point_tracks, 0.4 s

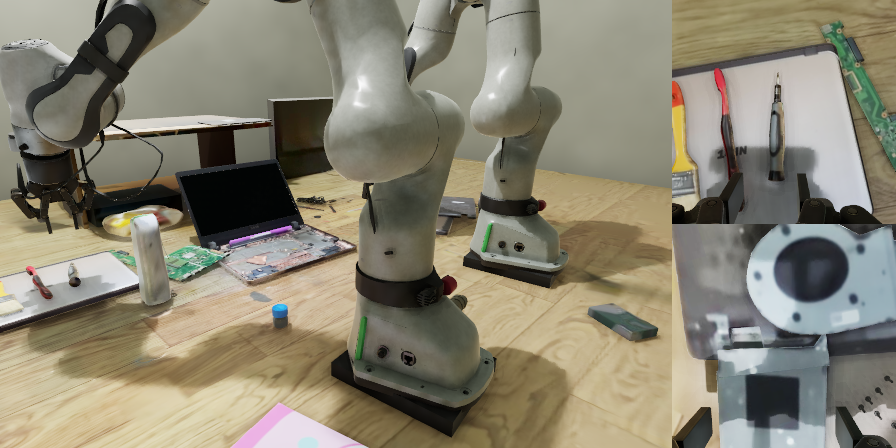R 159 -34 1372, 0 95 32, 94 11 -32, 88. L -559 2 873, -16 82 55, 83 -19 52, 42. Camera 437, 0 -95 -32
0: (386.7, 176.9, 1.333)
1: (369.2, 211.9, 1.389)
2: (402.0, 215.2, 1.354)
10: (50.7, 173.0, 0.807)
11: (80.2, 222.2, 0.889)
12: (44.8, 227.8, 0.857)

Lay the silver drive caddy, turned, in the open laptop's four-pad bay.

0: (386.7, 176.9, 1.333)
1: (369.2, 211.9, 1.389)
2: (401.9, 215.2, 1.355)
10: (49.5, 173.0, 0.807)
11: (79.0, 222.2, 0.889)
12: (43.8, 227.8, 0.857)
